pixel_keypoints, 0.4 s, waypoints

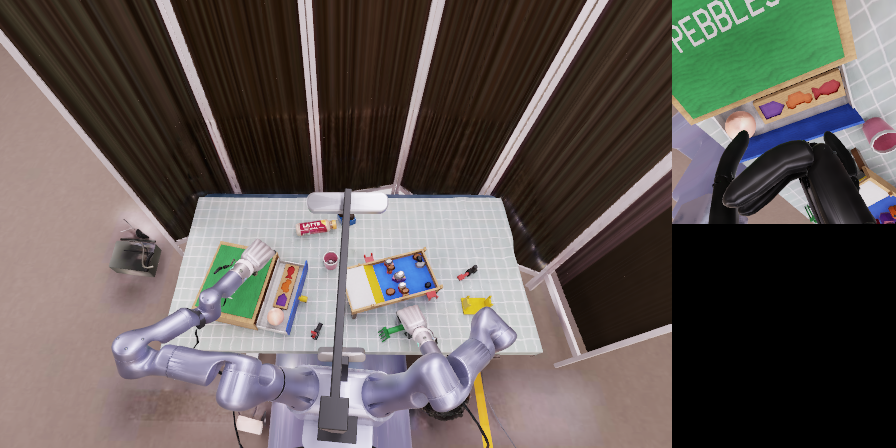R 251 381 1319, -36 62 70, -33 -79 52, 38, tips -30 92 112, -50 123 135, -43 80 79, -55 82 65, -70 76 55. L -255 142 1241, 15 59 79, 58 -70 41, 70, tips 32 81 127, 50 136 140, 44 69 83, 55 73 67, 70 70 57. Camera 1348, -1 -51 -86

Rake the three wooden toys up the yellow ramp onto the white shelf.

R586620519574664492564641504i500500500 L416533500437545502418578498t500500500
